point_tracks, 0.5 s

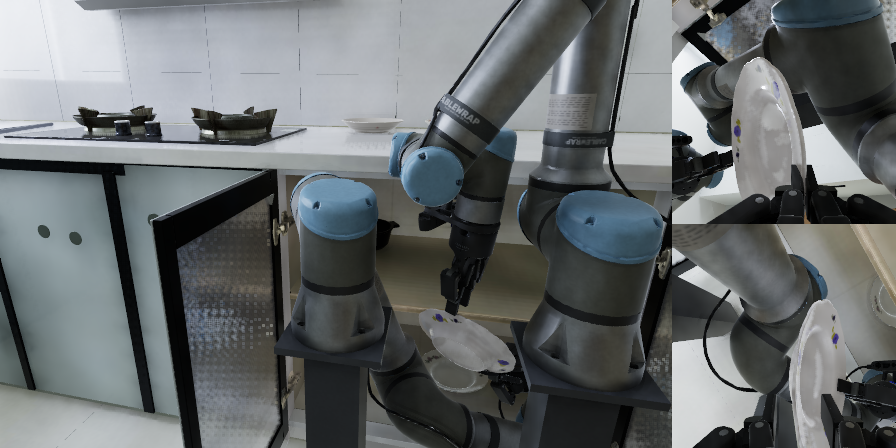R 226 148 768, -7 91 40, 69 -25 68, 39. L 313 304 859, -85 -24 -47, -17 97 -19, 4. Camera 863, 0 -95 -31
0: (470.6, 246.2, 0.719)
1: (449.7, 309.9, 0.748)
2: (465.1, 297.9, 0.788)
10: (523.1, 374.5, 0.916)
11: (486.0, 376.4, 0.857)
12: (487.3, 364.3, 0.862)

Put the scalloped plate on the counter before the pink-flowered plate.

0: (467.5, 263.6, 0.732)
1: (445.9, 325.2, 0.760)
2: (460.8, 312.8, 0.801)
10: (523.1, 374.5, 0.916)
11: (486.2, 375.3, 0.858)
12: (487.2, 365.4, 0.861)
